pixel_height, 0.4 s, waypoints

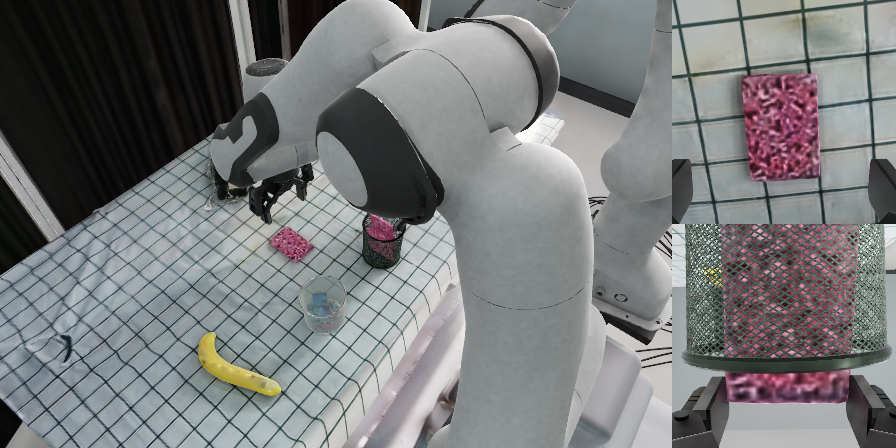R 95 755 650, -64 18 -75, 76 -1 -65, 55. L -110 764 682, 0 100 -1, 71 0 70, 85. Camera 880, 0 77 64, 100 1 0

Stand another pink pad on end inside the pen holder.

R385219117504496498460 L285208115500500500499
